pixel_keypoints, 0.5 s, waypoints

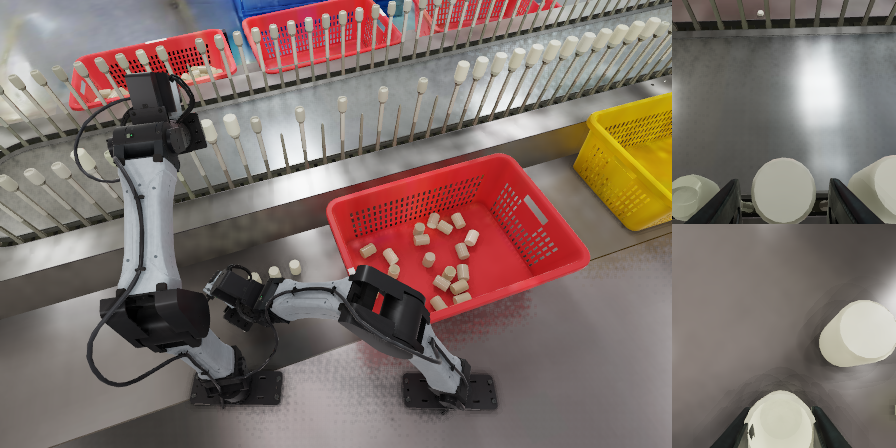R -241 200 876, -50 21 84, 44 -77 46, 27. L -317 -187 735, -24 -30 93, 95 -26 16, 43. Camera 874, -2 -54 -84

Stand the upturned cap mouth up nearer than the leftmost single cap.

R417619501397632502407611499 L337370512361360509334369511
